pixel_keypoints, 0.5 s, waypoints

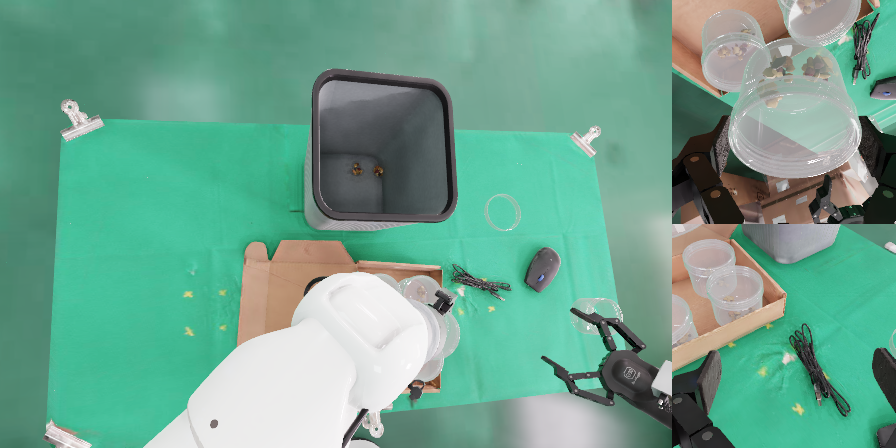R 387 190 747, -77 -50 41, 60 -77 20, 97. L 152 171 671, 32 23 92, 54 -84 2, 83. Camera 850, 21 -17 -96

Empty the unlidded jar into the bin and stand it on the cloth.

R771703454681705460704608453 L589649490619617485587684492
